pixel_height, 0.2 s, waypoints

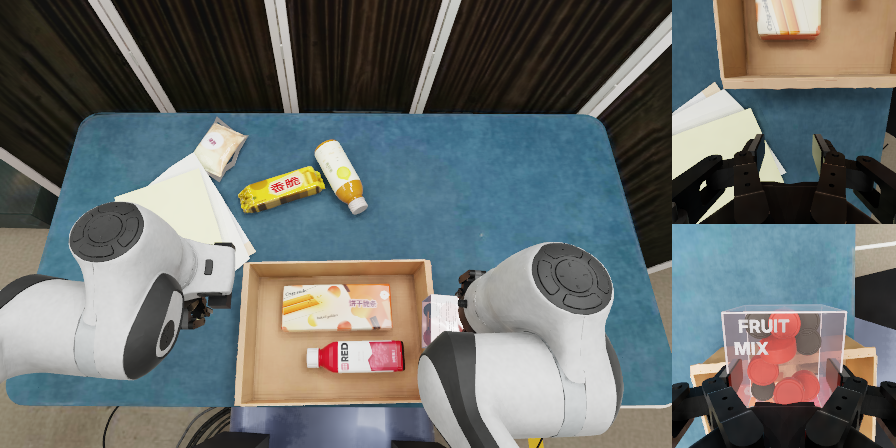R 215 671 82, 0 100 0, -8 0 -100, 74. L -221 692 133, 0 100 0, 1 0 -100, 44. Camera 867, 1 93 36, 100 -1 0

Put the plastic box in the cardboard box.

R424311195500503501460 L206295176500500500499
